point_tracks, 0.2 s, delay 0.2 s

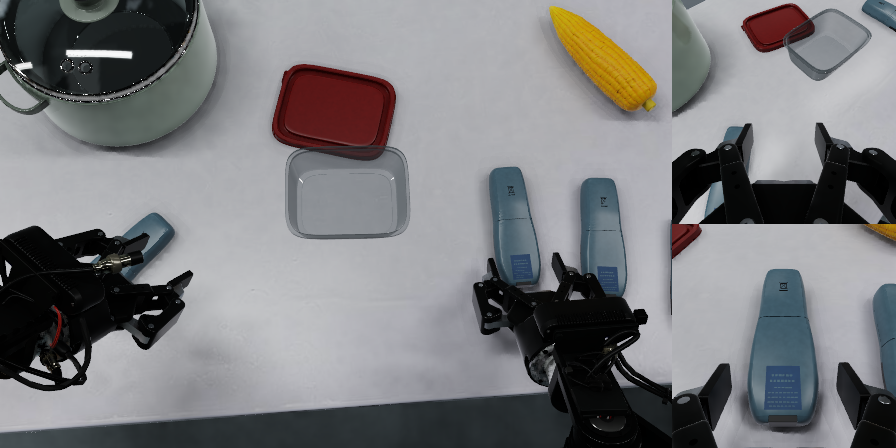R 224 46 880, -6 -60 80, 100 -8 1, 75. L -185 40 782, 46 -30 83, 76 62 -20, 62. Camera 877, -1 -31 -95
0: (551.9, 334.6, 0.784)
1: (483.4, 265.6, 0.879)
2: (562.3, 259.5, 0.880)
10: (77.6, 306.2, 0.682)
11: (190.3, 285.8, 0.774)
12: (135.5, 238.0, 0.791)

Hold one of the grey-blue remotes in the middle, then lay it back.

0: (549.4, 328.8, 0.791)
1: (481.1, 260.9, 0.886)
2: (560.4, 254.9, 0.887)
10: (77.5, 306.2, 0.682)
11: (190.7, 286.1, 0.774)
12: (135.3, 237.8, 0.791)
